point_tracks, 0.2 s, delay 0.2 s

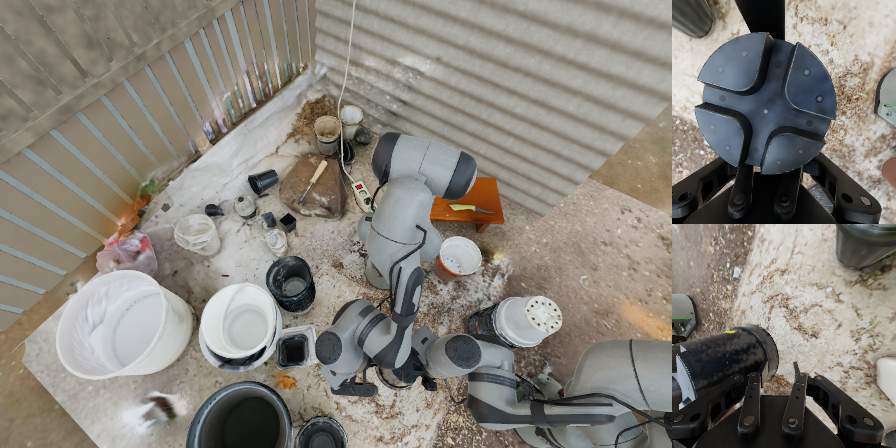R 105 429 987, 34 46 82, -94 10 33, 44. L 263 435 977, -3 47 88, 6 -88 47, 47. Camera 1224, 0 -46 -89
0: (359.0, 357.9, 0.888)
1: (380.1, 362.9, 0.976)
2: (359.9, 361.9, 0.997)
10: (433.4, 362.6, 0.871)
11: (421.0, 354.2, 0.992)
12: (422.4, 377.9, 0.961)

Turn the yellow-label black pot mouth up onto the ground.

0: (361.9, 357.2, 0.883)
1: (383.5, 362.1, 0.970)
2: (363.2, 361.0, 0.993)
10: (432.3, 362.6, 0.862)
11: (419.2, 353.7, 0.984)
12: (420.3, 377.4, 0.953)
